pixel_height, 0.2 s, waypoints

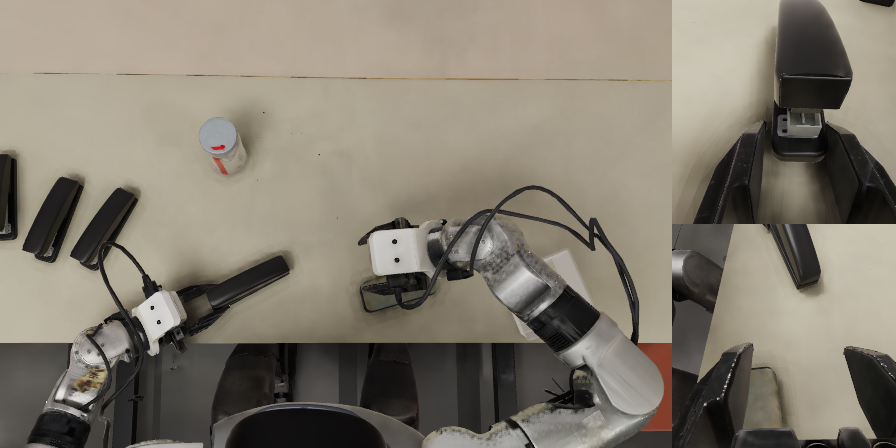R 67 743 70, -70 71 -9, -13 -1 99, 52. L -140 845 29, 81 42 41, 47 -4 -88, 29. Camera 855, 3 99 16, 100 -3 0

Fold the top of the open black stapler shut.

R371267110498500501501 L174294023506473498471
